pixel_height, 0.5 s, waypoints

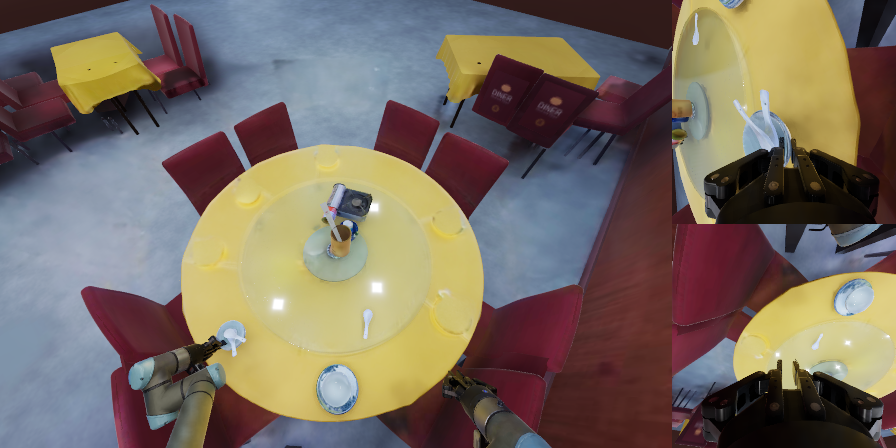R 330 818 39, 2 89 46, -100 0 5, 19. L -467 1148 167, 38 84 39, -57 54 -61, 11. Camera 1224, 0 83 55, 100 0 0

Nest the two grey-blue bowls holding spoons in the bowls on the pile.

R455376407500500500501 L232341096500512501489
